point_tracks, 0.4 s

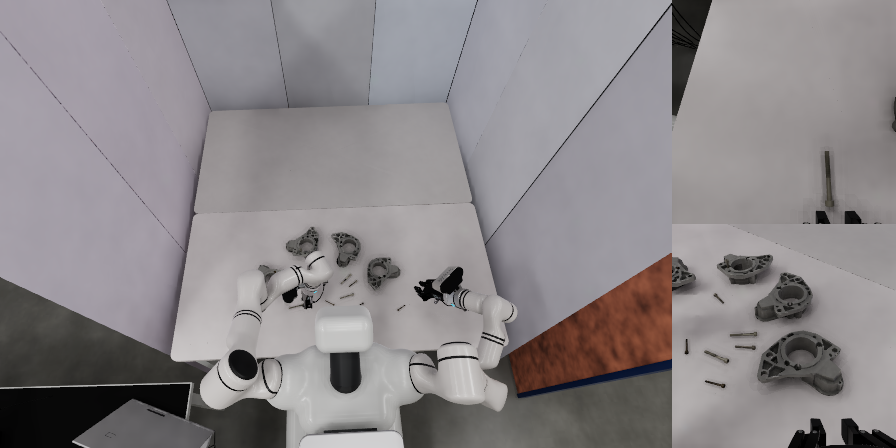R 286 214 1297, -48 -4 88, 72 -59 36, 20. L -114 284 1383, -19 51 84, -22 -85 47, 19. Camera 1386, -1 -48 -88
0: (445.2, 293.6, 1.192)
1: (415.9, 290.2, 1.290)
2: (423.4, 282.6, 1.305)
10: (309.0, 289.9, 1.282)
11: (303.7, 296.8, 1.392)
12: (305.7, 307.1, 1.373)

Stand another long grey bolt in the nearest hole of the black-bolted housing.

0: (445.2, 293.6, 1.192)
1: (415.9, 290.2, 1.290)
2: (423.3, 282.6, 1.305)
10: (306.7, 292.0, 1.296)
11: (301.5, 298.7, 1.406)
12: (303.5, 308.9, 1.387)
